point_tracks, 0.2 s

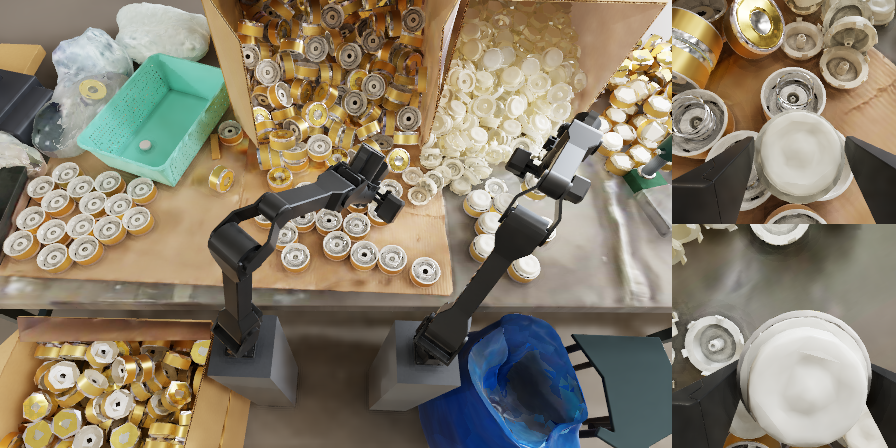R 514 -96 1033, 10 31 95, 83 50 -25, 67. L 100 -78 1008, 43 -5 90, 76 57 -32, 56. Camera 940, 1 -48 -88
0: (555.0, 166.2, 0.920)
1: (520.0, 178.9, 1.044)
2: (552.0, 195.0, 1.022)
10: (357.9, 191.8, 0.899)
11: (388.1, 201.1, 0.995)
12: (364.1, 184.6, 1.020)

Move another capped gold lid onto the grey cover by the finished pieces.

0: (560.9, 169.5, 0.938)
1: (527.9, 181.5, 1.063)
2: (556.9, 198.4, 1.039)
10: (358.2, 192.2, 0.900)
11: (387.1, 201.6, 0.998)
12: (364.2, 185.1, 1.021)
